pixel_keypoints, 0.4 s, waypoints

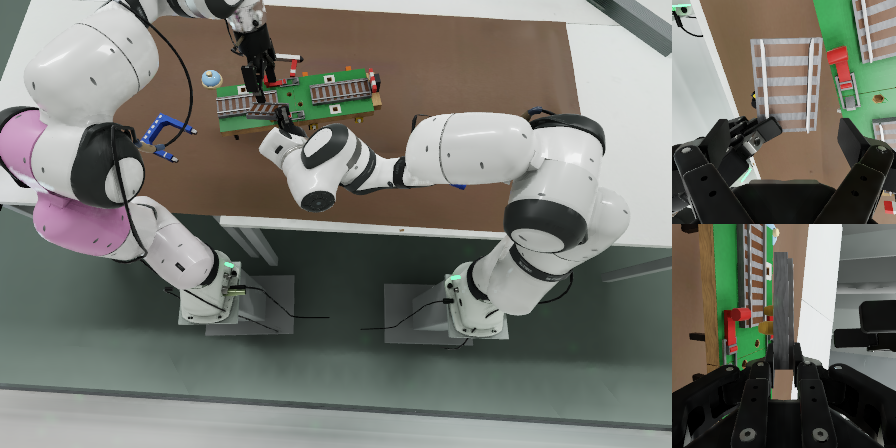R -144 -282 969, -33 -69 65, -7 -67 -74, 18. L -172 -332 942, 10 62 78, 20 -78 59, 88. Camera 1042, 1 -30 -95

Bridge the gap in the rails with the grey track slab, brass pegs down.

R463375489452339479451329492 L420233503440287502425322502
